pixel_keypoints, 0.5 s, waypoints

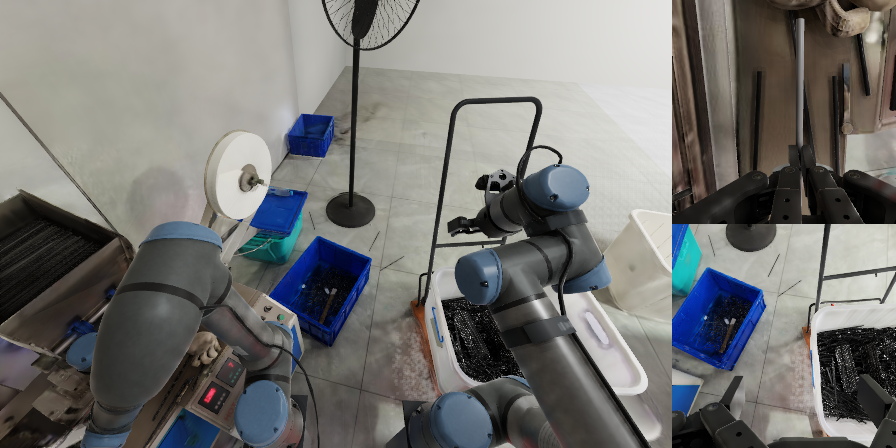R 348 26 716, 2 27 96, 100 4 -4, 88. L -569 502 851, 1 69 72, 92 27 -28, 4. Camera 1648, -1 -70 -72

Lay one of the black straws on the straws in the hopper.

R657496500610513500656516500 L296725458320745463317742461
